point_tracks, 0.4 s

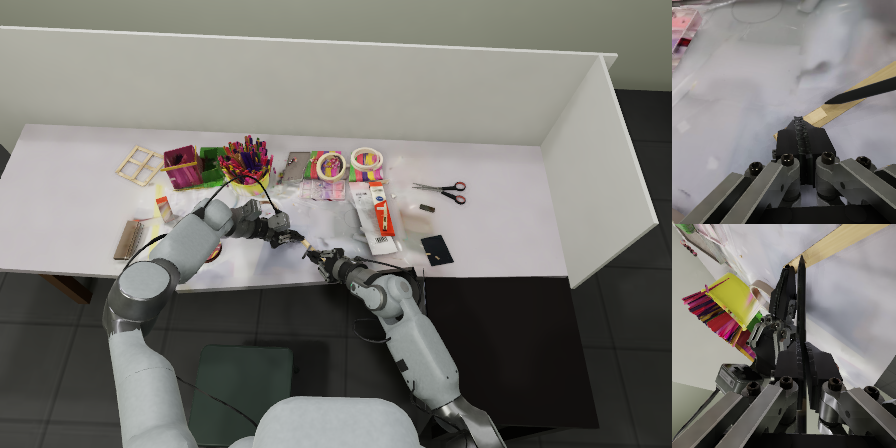R -73 78 1270, -68 -27 68, -22 96 16, 8. L -99 42 1367, 67 20 71, 23 86 -46, 0. Camera 1233, 2 -48 -88
0: (339.5, 267.8, 1.188)
1: (309.9, 248.0, 1.268)
2: (307.8, 257.8, 1.272)
10: (269.5, 230.6, 1.282)
11: (302.4, 241.5, 1.363)
12: (301.0, 235.4, 1.372)

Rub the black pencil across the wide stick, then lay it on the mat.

0: (339.5, 269.1, 1.191)
1: (309.5, 250.8, 1.271)
2: (308.0, 257.9, 1.274)
10: (269.4, 232.6, 1.284)
11: (302.0, 243.6, 1.365)
12: (300.7, 237.6, 1.374)
